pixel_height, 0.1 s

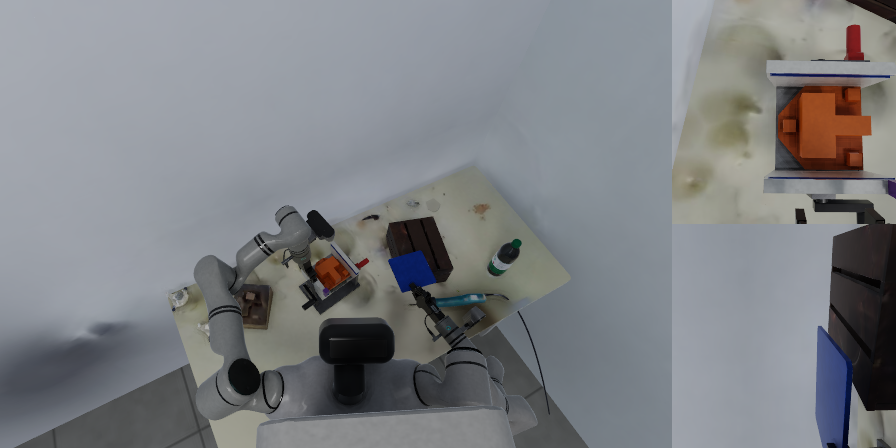R 268 1143 503, -57 -2 82, -1 100 2, 4. L -71 1075 519, 7 99 8, 62 2 -79, 54. Camera 1287, 1 84 54, 100 -2 0

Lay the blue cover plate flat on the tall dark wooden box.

R418283139498505499496 L307272212500500500501
